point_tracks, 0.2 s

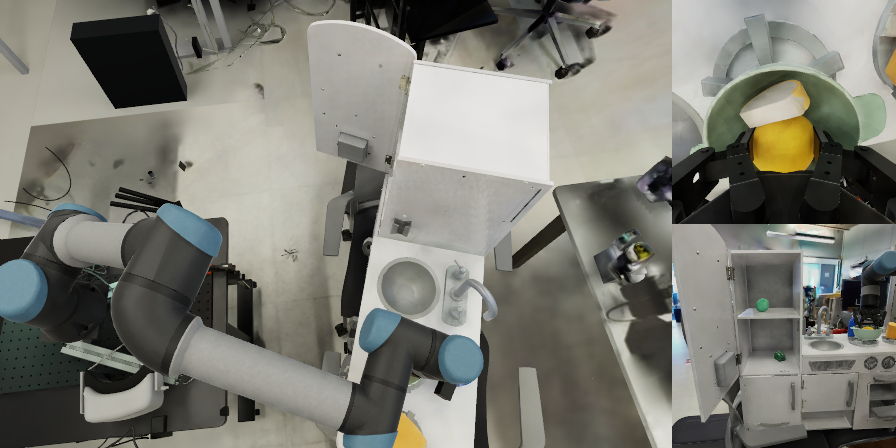R 136 300 940, -23 28 93, -48 80 -36, 48. Camera 1133, 0 -41 -91
0: (418.2, 357.6, 0.828)
1: (402.5, 343.1, 0.952)
2: (389.5, 370.6, 0.927)

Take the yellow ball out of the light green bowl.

0: (418.6, 357.5, 0.825)
1: (398.8, 350.9, 0.942)
2: (393.5, 362.2, 0.931)
